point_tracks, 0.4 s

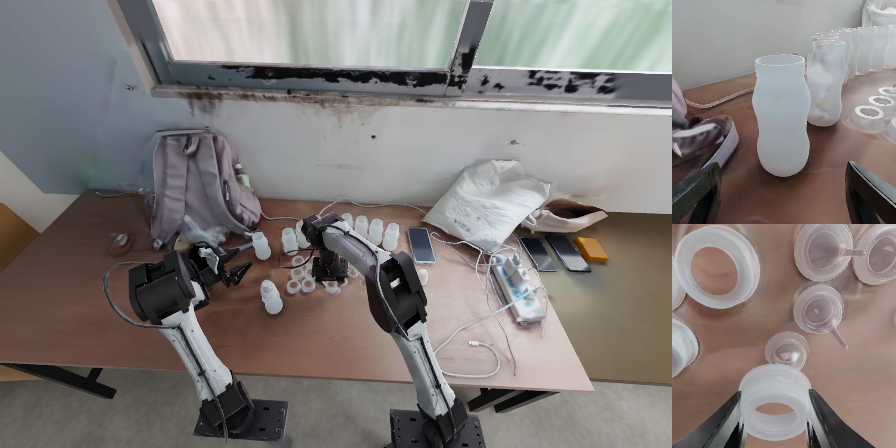R -13 183 844, 4 71 70, 100 0 -6, 38. L -312 112 905, 70 -47 54, 71 53 -47, 73. Camera 799, 0 -68 -74
0: (329.4, 259.1, 0.760)
1: (322.3, 283.1, 0.846)
2: (341.0, 283.4, 0.842)
10: (207.0, 278.7, 0.841)
11: (249.7, 266.4, 0.883)
12: (234.2, 249.8, 0.927)

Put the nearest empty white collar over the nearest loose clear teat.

0: (332.3, 256.2, 0.750)
1: (324.5, 279.6, 0.838)
2: (341.7, 280.7, 0.835)
10: (208.9, 277.6, 0.853)
11: (250.9, 265.6, 0.895)
12: (235.5, 249.3, 0.940)
